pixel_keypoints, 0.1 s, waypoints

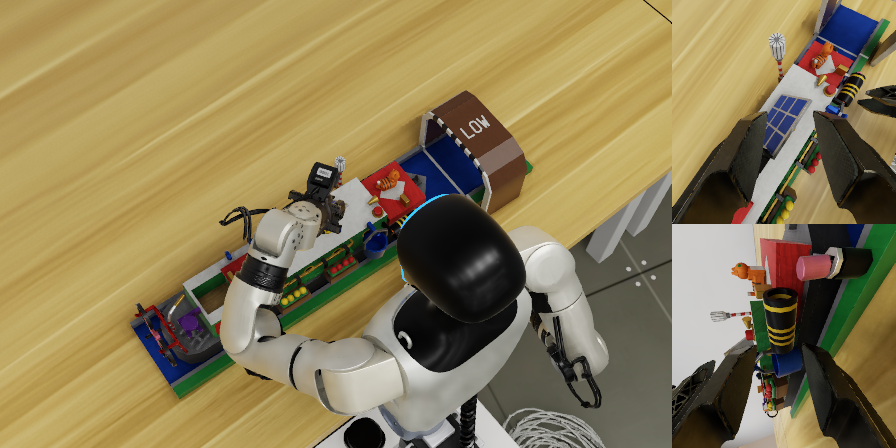R 133 19 1652, -74 -41 53, 21 60 77, 37. L -13 -33 1559, 24 -22 95, 94 31 -17, 35. Camera 1554, 0 -47 -88

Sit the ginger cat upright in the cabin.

R642566500580503501585531499 L497472516533458515498440515
